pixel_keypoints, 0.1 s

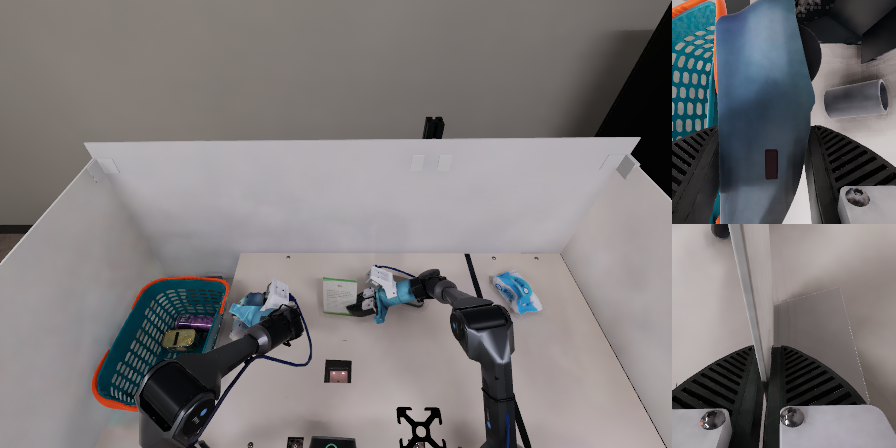R 45 242 1013, -87 35 36, 14 -52 84, 3. L -227 252 919, -52 18 84, 79 47 39, 44. Camera 1074, -3 -70 -71

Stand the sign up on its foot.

R553607500515632491516616509 L428643499417643490411639510
